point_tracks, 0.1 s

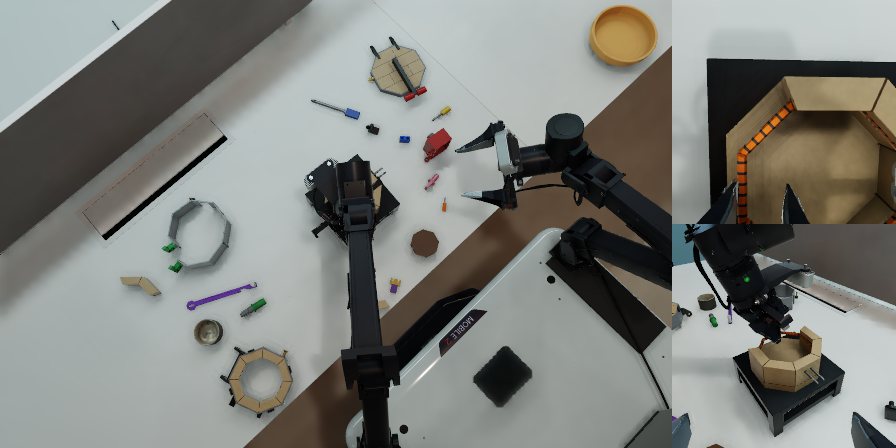R 249 -100 1014, -96 14 24, -9 -97 23, 88. L 11 -40 1123, -16 -10 98, 79 -61 7, 26. Camera 1200, -2 -22 -98
0: (530.5, 161.4, 0.986)
1: (469.3, 199.1, 1.002)
2: (461.2, 146.0, 1.027)
10: (352.2, 209.2, 1.005)
11: (349.8, 198.5, 1.124)
12: (332.6, 211.6, 1.121)

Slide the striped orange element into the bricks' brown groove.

10: (352.3, 210.3, 0.996)
11: (348.7, 200.3, 1.116)
12: (331.3, 213.9, 1.111)
